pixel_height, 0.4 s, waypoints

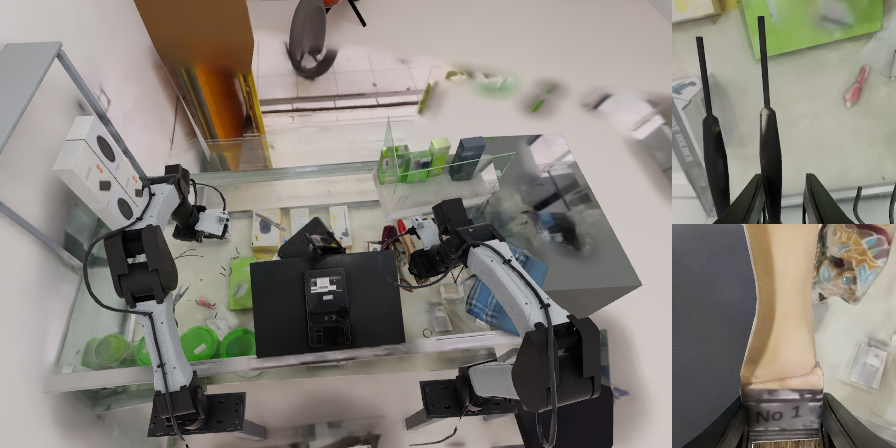R 197 820 394, -29 93 22, 89 19 41, 36. L -396 918 541, 1 100 6, -9 6 -99, 21. Camera 937, 0 85 53, 100 0 0

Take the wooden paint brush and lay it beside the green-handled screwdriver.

R397261127525478526464 L200224098527489486501
